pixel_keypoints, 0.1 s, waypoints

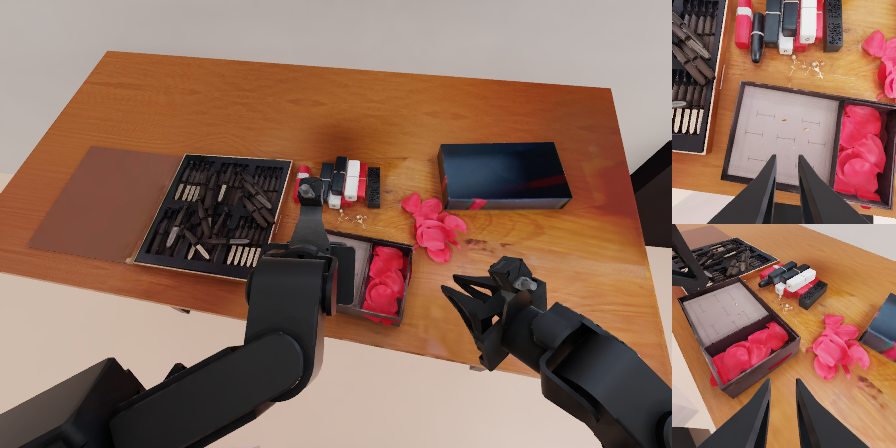R 155 83 460, -51 -36 78, 78 -58 24, 19. L -21 51 483, 11 -5 99, 99 4 -10, 17. Camera 557, -7 -47 -88

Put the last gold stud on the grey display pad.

done
